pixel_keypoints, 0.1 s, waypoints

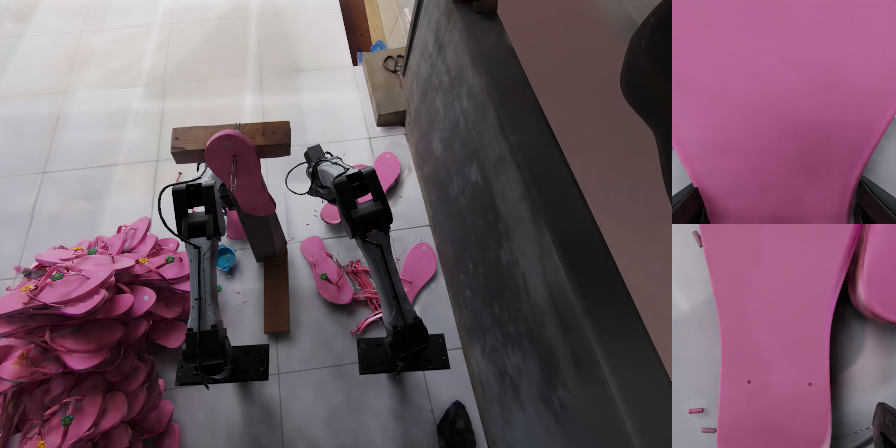R -2 -82 1175, 16 21 96, 89 40 -23, 97. L -333 -43 1227, 1 46 89, 99 -13 6, 72. Camera 1089, 0 -46 -89

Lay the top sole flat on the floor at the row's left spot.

R493445500482451501516474499 L392452500410479499393483501
